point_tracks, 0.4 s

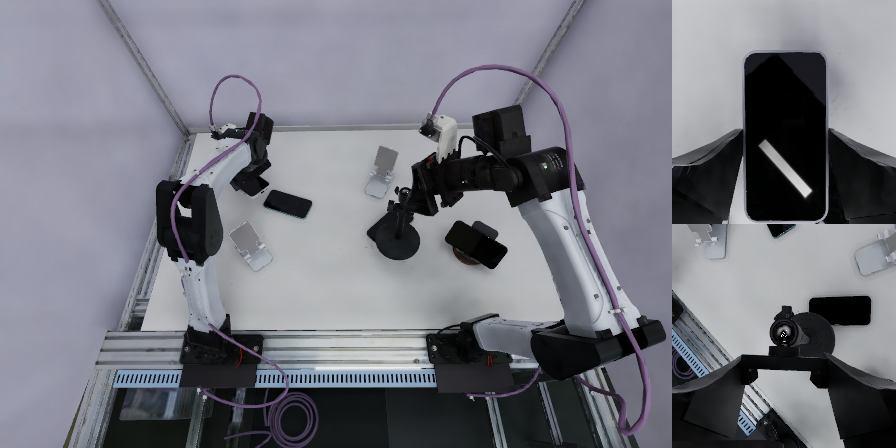R 167 -57 651, -62 -2 78, 69 -50 53, 71. L -271 -138 946, -51 3 86, 67 -61 42, 73. Camera 847, -2 -50 -87
0: (474.0, 193.1, 0.558)
1: (404.9, 206.5, 0.627)
2: (429.5, 186.5, 0.676)
10: (257.2, 170.3, 0.844)
11: (257.2, 169.0, 0.966)
12: (232.5, 186.3, 0.927)

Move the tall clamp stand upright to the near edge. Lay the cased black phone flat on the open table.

0: (459.9, 214.2, 0.542)
1: (394.0, 222.1, 0.612)
2: (406.1, 207.9, 0.641)
10: (247.0, 155.2, 0.870)
11: (244.0, 155.7, 0.984)
12: (230.5, 165.4, 0.966)
